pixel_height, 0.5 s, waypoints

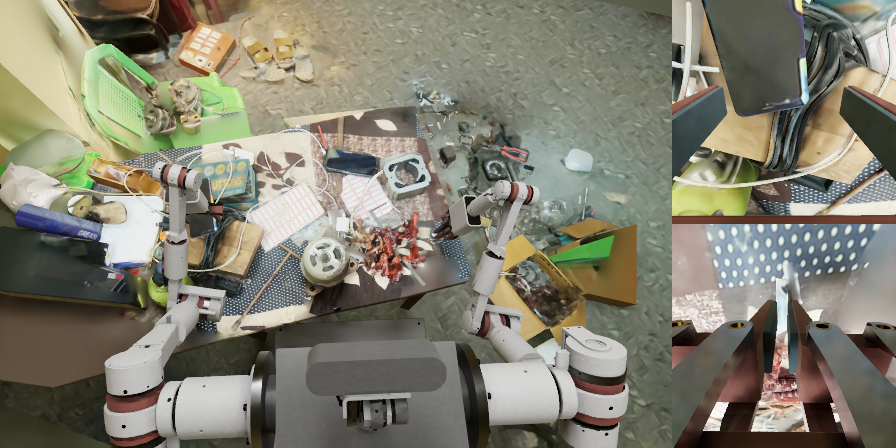R 293 1196 397, -25 97 -1, 6 0 -100, 7. L -397 1129 420, -2 100 2, 100 2 7, 78. Camera 1239, -1 94 34, 100 1 0

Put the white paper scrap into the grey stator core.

R421176146506463481498 L204220110500500500500
